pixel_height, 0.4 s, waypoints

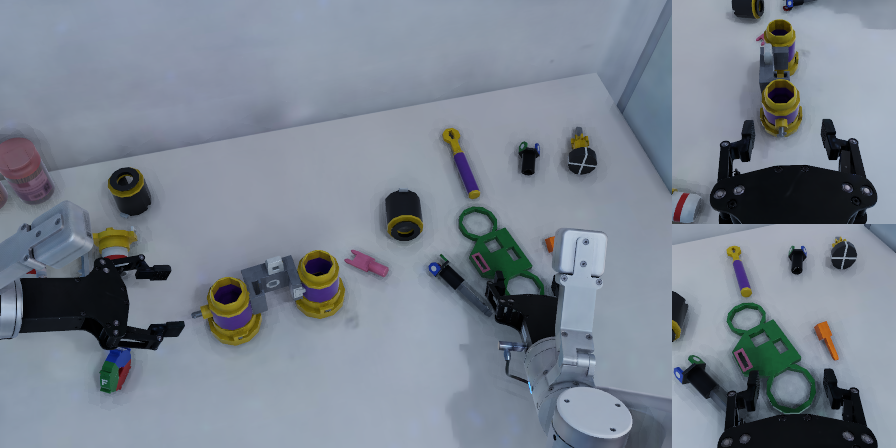R 225 715 374, 7 50 86, 100 0 -8, 60. L -179 633 314, 82 50 28, 33 -1 -94, 60. Camera 744, 0 84 54, 100 0 0

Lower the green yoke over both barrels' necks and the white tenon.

R526286018500500500502 L160300111500500500501
